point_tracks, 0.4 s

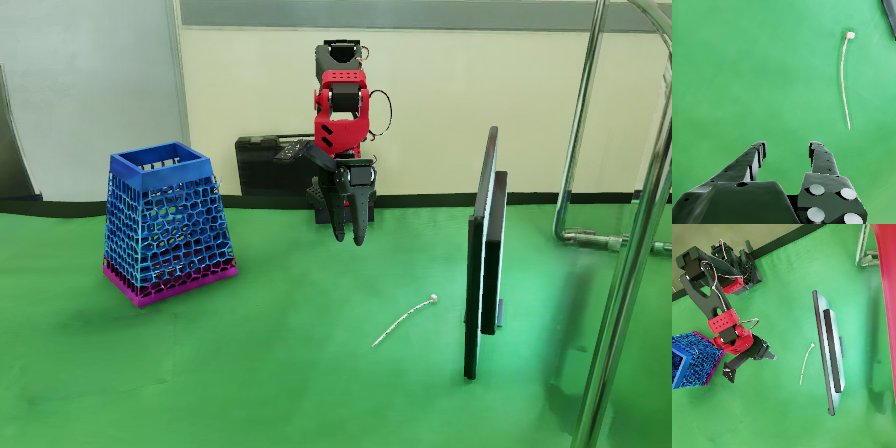R 14 10 697, 1 99 15, 56 12 -82, 31. Camera 383, -7 -91 -41
0: (347.8, 129.9, 0.678)
1: (336.0, 229.7, 0.718)
2: (360.7, 235.6, 0.676)

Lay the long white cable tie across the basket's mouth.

0: (413.9, 177.9, 0.670)
1: (400.4, 271.8, 0.721)
2: (430.7, 282.7, 0.681)
